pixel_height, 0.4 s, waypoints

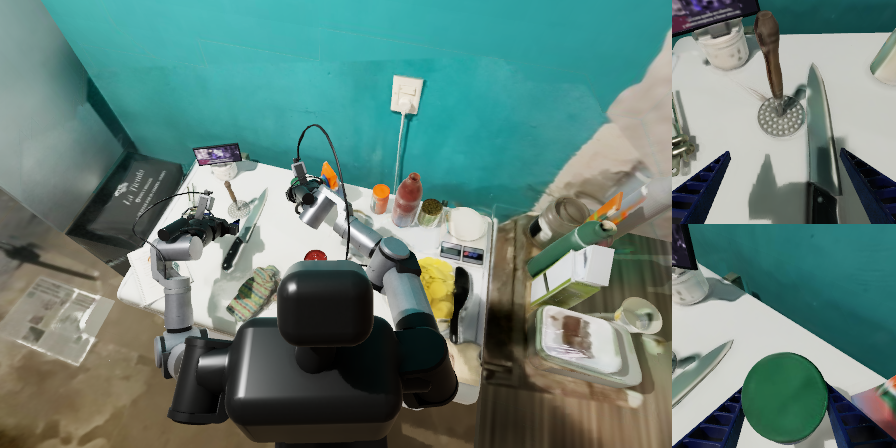R -130 1062 775, -32 57 75, 92 0 39, 65. L -381 1066 646, 19 60 78, 97 1 -24, 103. Camera 1167, 0 87 50, 100 0 0

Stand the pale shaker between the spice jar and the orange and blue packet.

R300184113500501500460
